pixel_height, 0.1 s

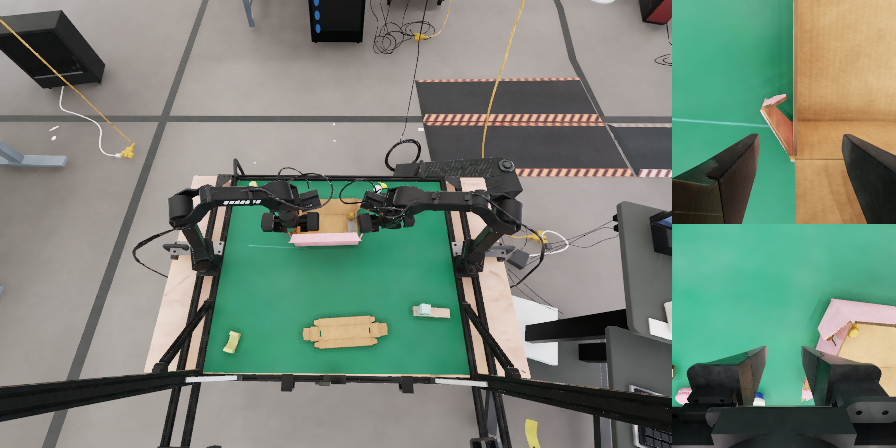R 148 933 413, -13 98 14, -98 -10 -18, 35. L -154 933 399, -1 100 0, 100 1 1, 46. Camera 1027, -1 91 41, 100 1 0

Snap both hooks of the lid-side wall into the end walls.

R374227093482520488506 L290233087500500500496
